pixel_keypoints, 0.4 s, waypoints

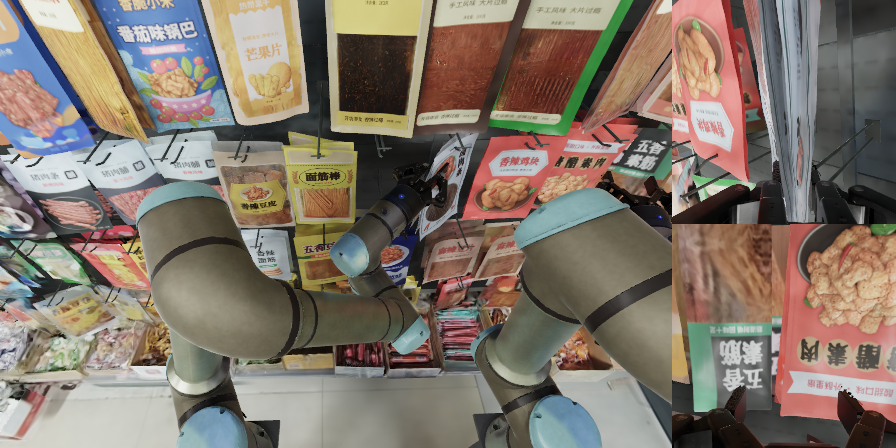R 626 -99 739, 27 -75 60, -96 -19 20, 77. L 229 -127 767, 67 -63 39, -74 -56 37, 20. Camera 1718, -3 -66 -75

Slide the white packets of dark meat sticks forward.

R804493500813437501766426499 L566466497590411500609425492
